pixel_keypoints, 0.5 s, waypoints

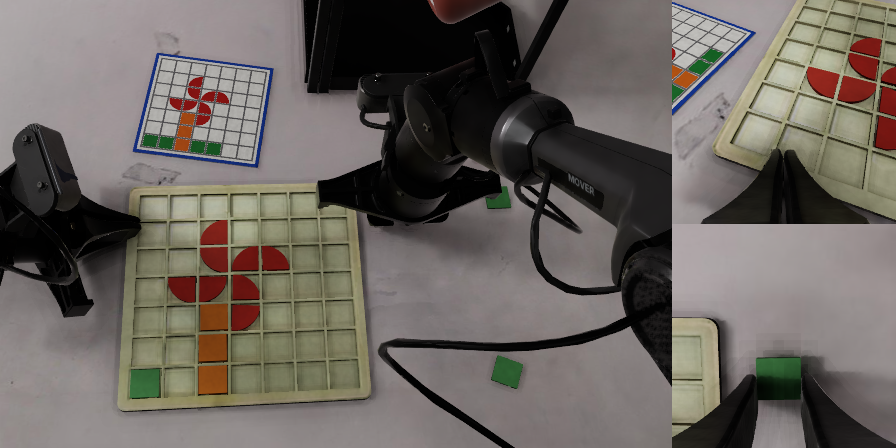R 56 -12 783, -12 28 95, 99 -5 14, 23. L -198 4 751, 70 -1 71, 40 83 -39, 0. Camera 702, 10 -45 -89

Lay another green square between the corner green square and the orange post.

R382601347371668366409663364 L160536515284554520279528520
